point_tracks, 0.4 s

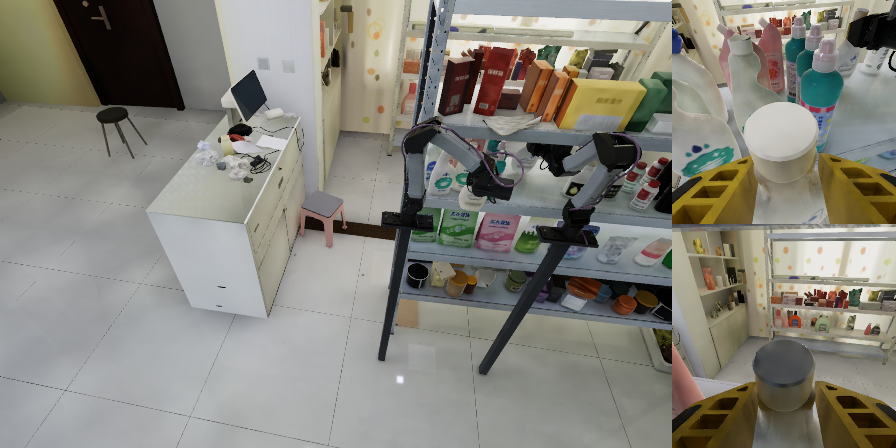R 879 -368 1598, -2 -65 76, 100 -4 -1, 38. L 563 -189 1408, 36 -38 85, 92 28 -27, 41. Camera 1031, 0 -72 -69
0: (549.0, 153.9, 1.507)
1: (529.7, 140.3, 1.598)
2: (543.0, 139.8, 1.597)
10: (480.9, 183.9, 1.305)
11: (489.9, 177.1, 1.399)
12: (473.5, 173.2, 1.416)

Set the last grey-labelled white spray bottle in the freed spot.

0: (538.9, 154.4, 1.518)
1: (521.9, 140.7, 1.608)
2: (529.5, 140.2, 1.609)
10: (480.9, 183.9, 1.305)
11: (486.2, 176.3, 1.403)
12: (477.1, 174.1, 1.412)
